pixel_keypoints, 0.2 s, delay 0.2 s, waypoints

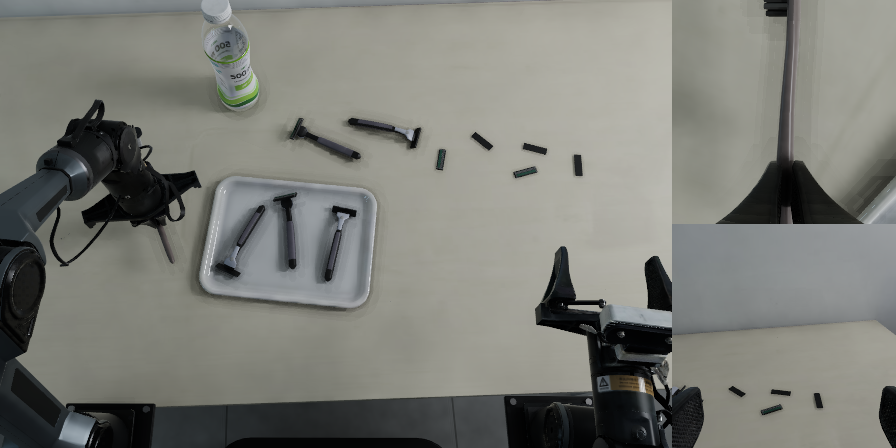R 314 47 672, 11 -88 47, 99 11 -3, 100. L -272 -10 881, 0 38 93, 92 -36 15, 8. Camera 863, -1 -36 -93

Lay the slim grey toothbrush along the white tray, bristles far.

L324478508353523506340521511
